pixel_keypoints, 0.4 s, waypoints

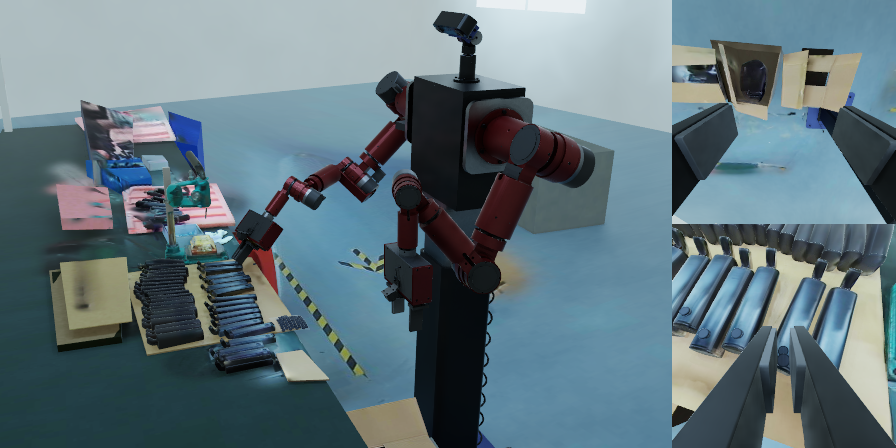R -296 103 2128, -56 81 -15, -60 -27 76, 9. L 155 201 1532, 2 94 34, -34 -31 89, 78. Camera 879, 0 -94 -34

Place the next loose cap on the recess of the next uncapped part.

R424507499403556500399554497
